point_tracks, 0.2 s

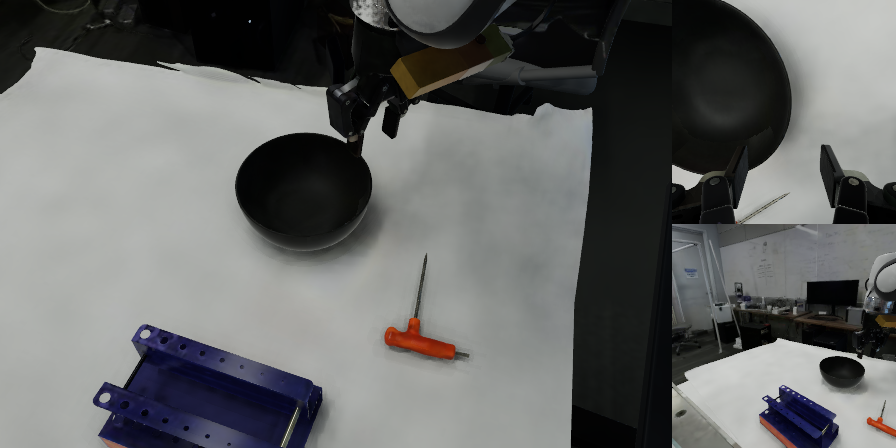R 44 -104 731, -8 65 75, 78 -43 46, 55. Camera 622, 0 -63 -78
0: (386.8, 52.2, 0.640)
1: (348.6, 149.7, 0.714)
2: (395.2, 127.0, 0.748)

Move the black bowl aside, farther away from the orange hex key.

0: (381.5, 44.3, 0.653)
1: (342.1, 142.0, 0.723)
2: (388.7, 122.3, 0.759)
